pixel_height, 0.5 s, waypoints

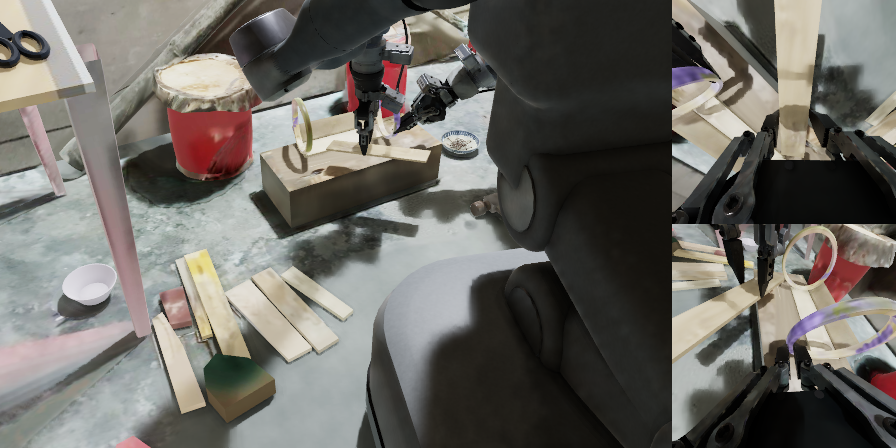R 143 765 1278, -78 62 -9, -30 -26 92, 7. L 69 753 1187, 2 100 0, -24 1 -97, 40. Camera 921, 0 64 77, 100 0 0

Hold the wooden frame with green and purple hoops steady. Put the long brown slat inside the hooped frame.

R396130156500500500493 L342132174500498502460
